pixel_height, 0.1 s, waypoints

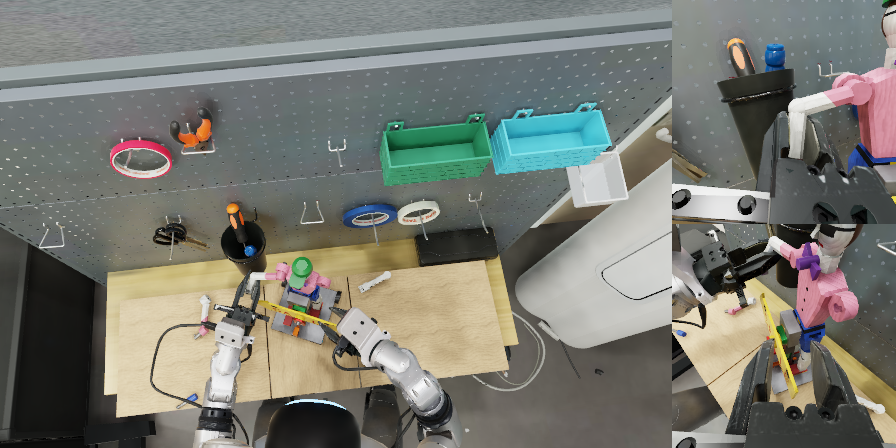R -7 959 182, -72 42 56, 62 2 78, 29. L -153 974 265, 28 -24 93, 94 28 -21, 13. Camera 1257, 1 93 36, 100 -1 0

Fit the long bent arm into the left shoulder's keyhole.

R328318298499501500501 L256279275495501483487
